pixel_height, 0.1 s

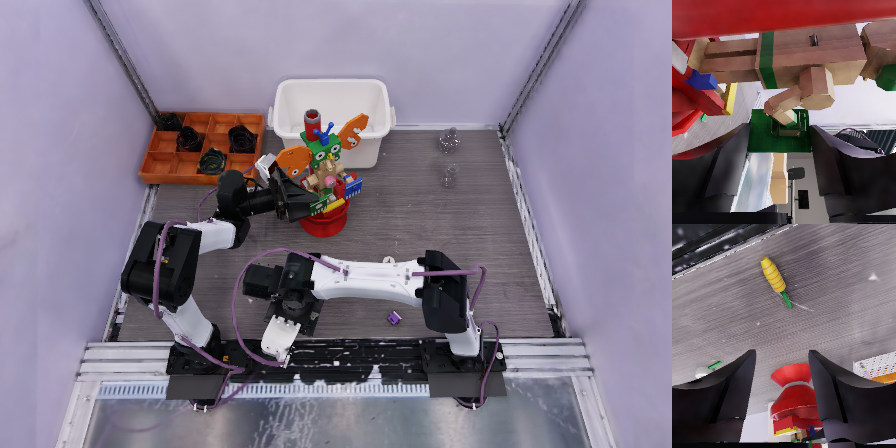R -80 856 283, -12 99 3, -95 -12 30, 55. L -54 768 496, 95 3 30, 6 -99 -8, 62. Camera 968, 0 87 49, 100 0 0

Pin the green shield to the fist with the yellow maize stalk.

R295315086500454486499 L312203200500500500484
